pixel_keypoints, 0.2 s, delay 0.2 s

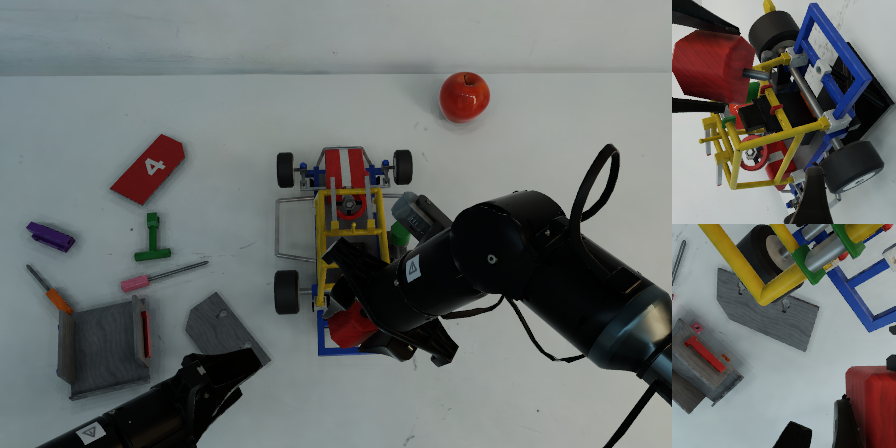R 17 98 544, -46 41 78, 73 68 6, 42. L -99 155 551, 68 -25 69, -41 66 64, 55. Camera 684, 0 -53 -85

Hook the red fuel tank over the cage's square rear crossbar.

R564606534515648552532659547 L290824500391758503415701497
